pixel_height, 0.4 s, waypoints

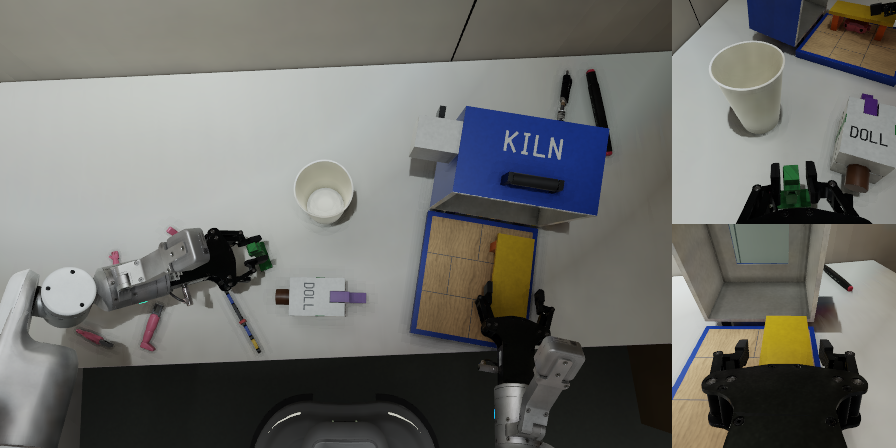R 251 782 45, 15 36 92, 99 0 -16, 67. L -131 782 114, 81 50 31, 35 0 -94, 24. Camera 866, -1 98 19, 100 1 0

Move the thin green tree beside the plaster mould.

R514297084500500500501 L259249079500499500476
